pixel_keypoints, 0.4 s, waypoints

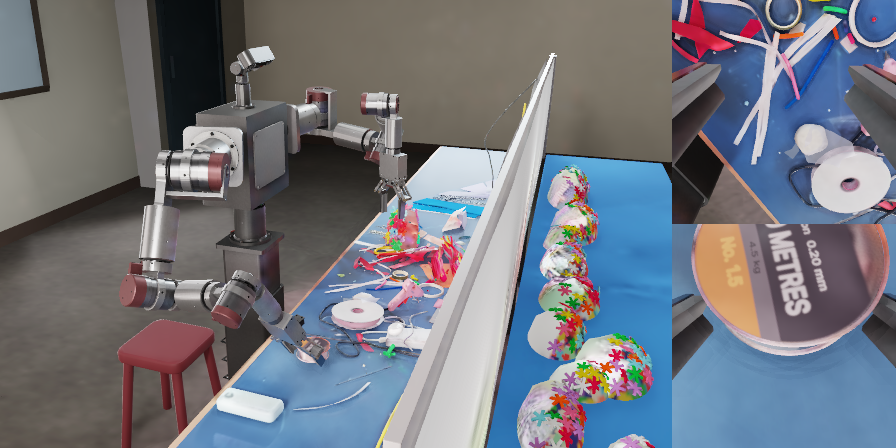R -71 336 1582, 35 61 71, 79 22 -57, 80. L 180 -31 1996, 2 94 35, 63 26 -73, 66. Camera 888, 0 -94 -34

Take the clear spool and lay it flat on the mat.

R453674505459699502485716507 L555434500563492502547482499
